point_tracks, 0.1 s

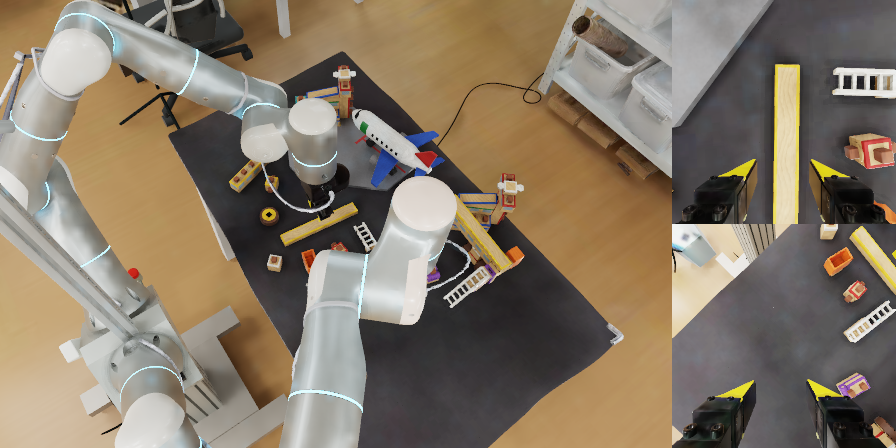R 135 153 1117, -1 50 87, 19 -85 49, 46. L -49 -33 1393, 0 50 87, 47 76 -44, 46. Camera 1260, 0 -50 -87
0: (406.7, 272.6, 1.013)
1: (397.7, 311.0, 1.101)
2: (401.8, 282.5, 1.133)
10: (316.0, 185.9, 1.290)
11: (323.3, 221.0, 1.379)
12: (311.9, 202.2, 1.408)

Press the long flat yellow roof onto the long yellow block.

0: (406.8, 272.5, 1.013)
1: (397.8, 311.2, 1.100)
2: (401.8, 282.2, 1.133)
10: (317.0, 189.4, 1.293)
11: (324.1, 224.2, 1.383)
12: (312.7, 205.3, 1.412)
